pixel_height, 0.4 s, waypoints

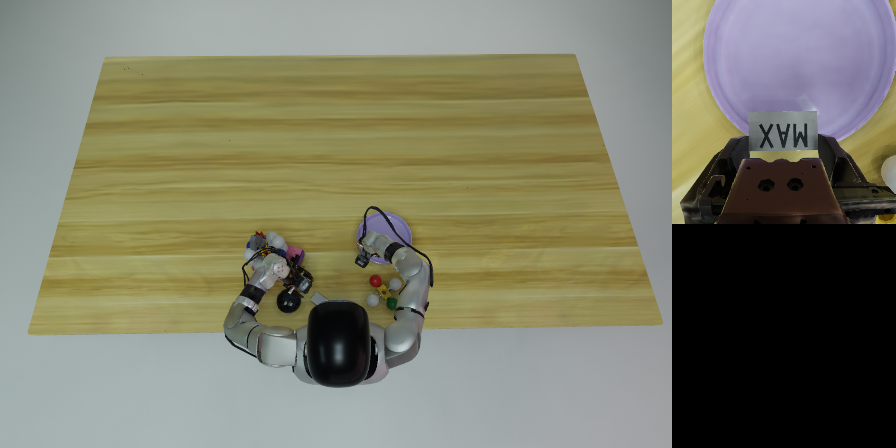R 99 1169 351, 3 99 15, 83 6 -56, 59. L -115 1148 217, 46 86 -22, 53 -7 84, 51. Camera 1230, -2 93 36, 100 2 0

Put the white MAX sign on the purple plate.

R378250024506489488460 L306288073494508505499
